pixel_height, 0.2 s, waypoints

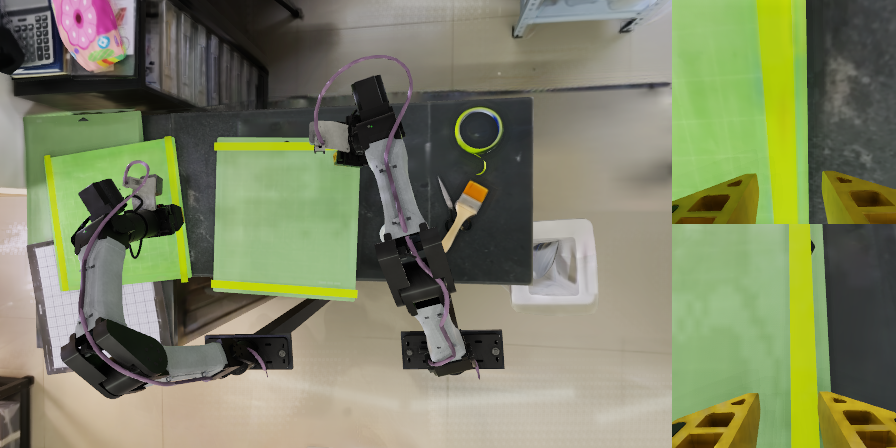R -199 1008 144, -64 77 -3, 1 5 100, 30. L -592 1005 -3, -1 99 16, 99 -1 13, 32. Camera 1055, -20 98 -2, 98 20 0

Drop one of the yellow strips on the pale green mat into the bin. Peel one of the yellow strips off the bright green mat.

R336145047503501500499 L169216050500500500499
